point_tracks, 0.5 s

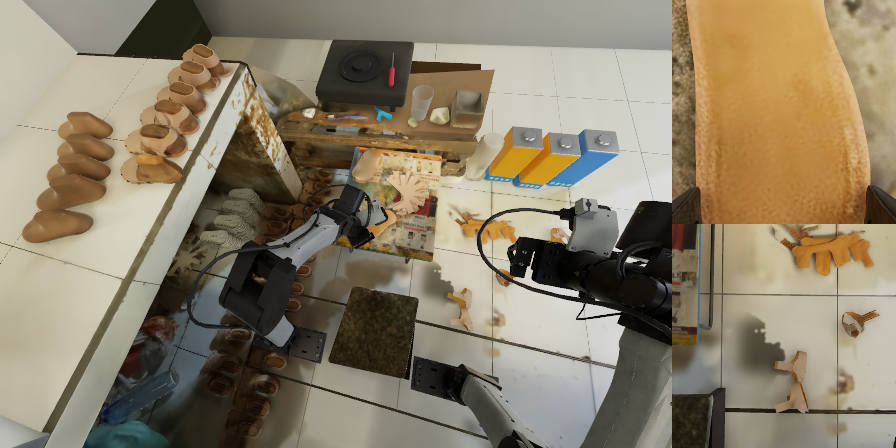R 377 59 452, 20 -9 98, 97 17 -18, 98. L 92 19 796, 48 13 87, 42 84 -36, 64. Camera 1036, -11 -37 -92
0: (596.9, 276.2, 0.335)
1: (506.9, 250.5, 0.462)
2: (579.3, 262.8, 0.441)
10: (348.4, 225.1, 0.692)
11: (370.8, 241.2, 0.780)
12: (358.8, 219.0, 0.811)

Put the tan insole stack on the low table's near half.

0: (597.0, 276.2, 0.334)
1: (507.0, 250.4, 0.462)
2: (579.4, 262.7, 0.441)
10: (347.3, 230.6, 0.698)
11: (369.6, 246.2, 0.785)
12: (359.2, 225.4, 0.815)
